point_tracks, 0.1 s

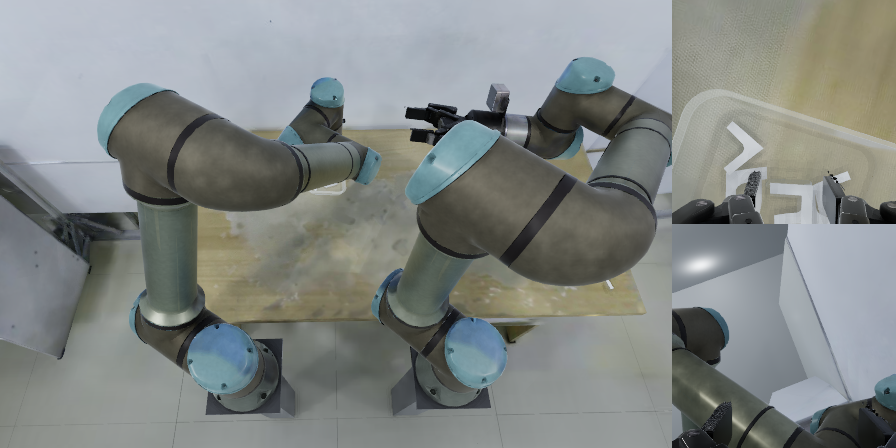R 136 -190 779, -99 -10 -6, 2 -64 77, 87. L -29 -159 1186, -4 41 91, -27 -88 39, 47. Camera 994, 0 -48 -88
0: (470.3, 130.1, 0.785)
1: (411.7, 136.7, 0.737)
2: (405.1, 111.0, 0.820)
10: (326.5, 144.0, 1.077)
11: (322.8, 159.1, 1.199)
12: (329.0, 178.3, 1.173)

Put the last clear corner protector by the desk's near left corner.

0: (470.3, 130.0, 0.785)
1: (411.7, 136.6, 0.737)
2: (405.1, 110.9, 0.820)
10: (326.2, 145.2, 1.080)
11: (322.5, 160.0, 1.203)
12: (328.7, 179.5, 1.176)
